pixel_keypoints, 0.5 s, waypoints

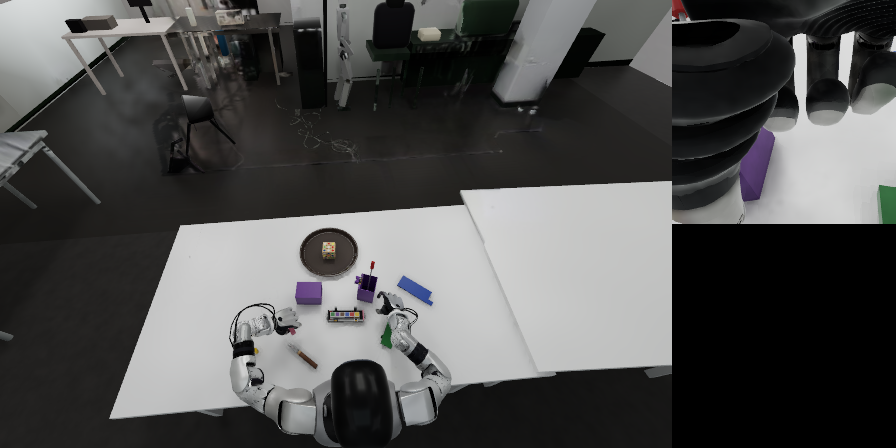R 165 311 1049, -47 44 77, -21 79 -58, 44, tips -10 -73 133, -10 -131 132, 4 -79 86, 19 -84 84, 33 -87 74. L -163 385 995, 0 65 76, 86 -39 33, 16, tips -10 82 132, -13 111 133, -1 79 85, 14 83 83, 28 83 77. Camera 1062, -2 -64 -77

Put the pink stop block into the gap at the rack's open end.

R562609500543606503541634496t500500500i500500500m500500500r500500500 L492640477496658476491661483i500500500
